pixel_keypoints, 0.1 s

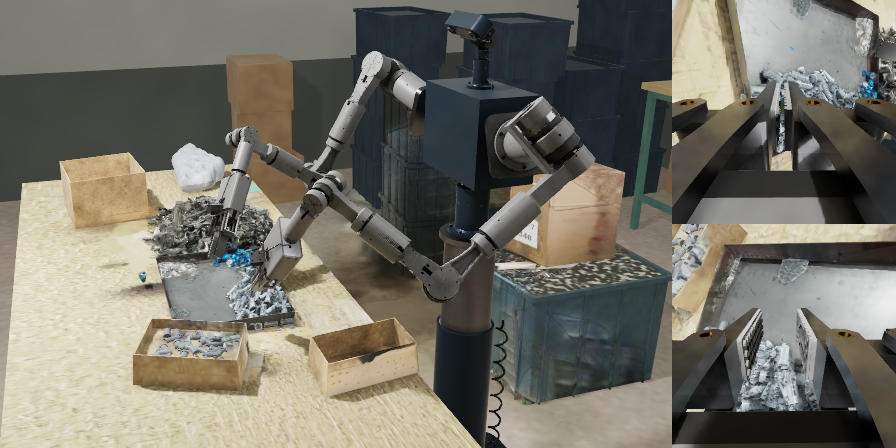R -295 69 1937, -22 92 -31, -56 14 81, 26. L -173 133 1742, -41 54 73, -14 -83 54, 3. Camera 845, 0 -94 -34

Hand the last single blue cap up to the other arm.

R395471506383537508379540515 L463557481444599480445608482
